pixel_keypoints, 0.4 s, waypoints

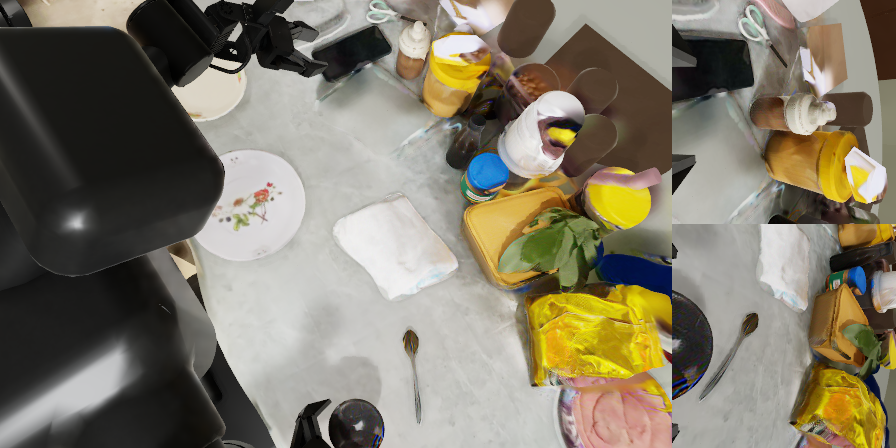R 34 314 799, 60 -37 71, 68 71 -20, 107. L -37 -331 987, 79 -2 61, 24 93 -28, 65. Camera 978, 0 -29 -96

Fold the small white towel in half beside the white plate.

R501862461510741476566830489 L434259504490312498488260496
